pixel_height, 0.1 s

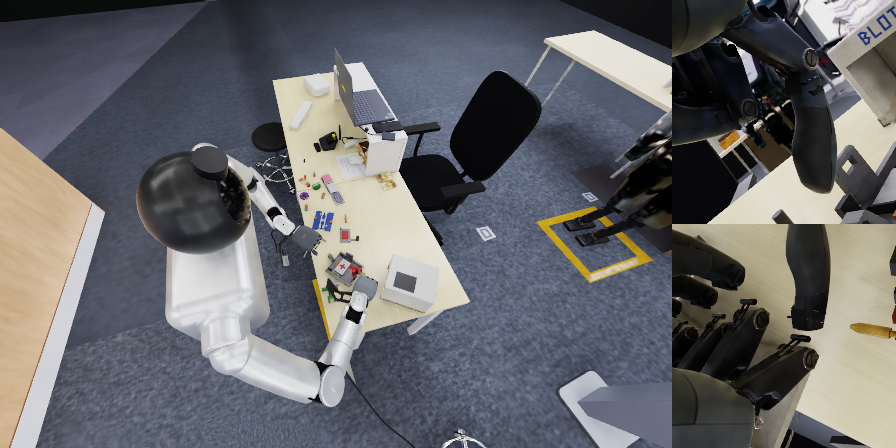R 83 1051 362, -1 100 0, 32 1 95, 35, tips 22 90 50, 6 150 132, -22 86 78, -43 102 82, -63 120 75. L -101 987 520, 40 91 13, -76 24 61, 30, tips 20 -59 62, 15 -136 137, -18 -101 59, -38 -117 63, -56 -130 67. Camera 1081, 0 83 56, 100 0 0

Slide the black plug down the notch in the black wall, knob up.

R355293028500499500507t500500500i500500500 L311251094500500500505t500500501i500501500
